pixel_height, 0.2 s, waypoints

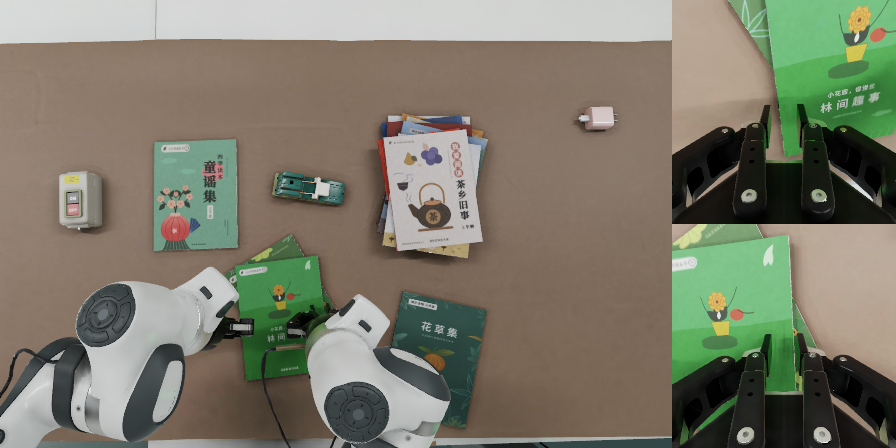R -27 818 -73, -16 96 24, 99 15 7, 26. L -183 808 -107, 20 96 -18, 98 -19 4, 26. Camera 861, 0 99 11, 100 0 0

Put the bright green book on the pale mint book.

R323311039501502503500 L240327038501500501501
